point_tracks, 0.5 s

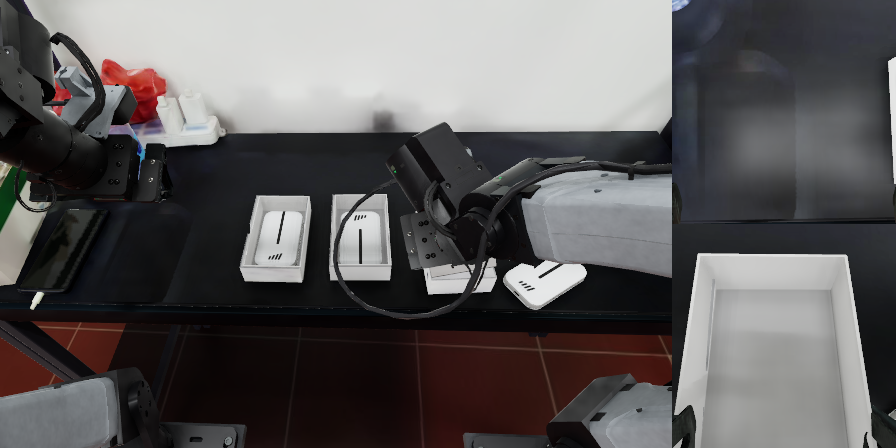R 159 12 563, 21 2 98, 96 -20 -20, 81. L -259 -45 523, 5 19 98, 100 1 -5, 97. Camera 519, -4 -65 -76
0: (462.6, 233.1, 0.446)
1: (417.7, 240.6, 0.574)
2: (494.6, 225.4, 0.553)
10: (59.4, 152.8, 0.405)
11: (172.9, 188.0, 0.519)
12: (80.8, 187.2, 0.526)

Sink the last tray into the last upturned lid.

0: (458.3, 240.8, 0.456)
1: (415.2, 234.4, 0.582)
2: (483.9, 225.2, 0.565)
10: (60.6, 155.3, 0.406)
11: (174.0, 190.5, 0.520)
12: (81.4, 189.9, 0.527)
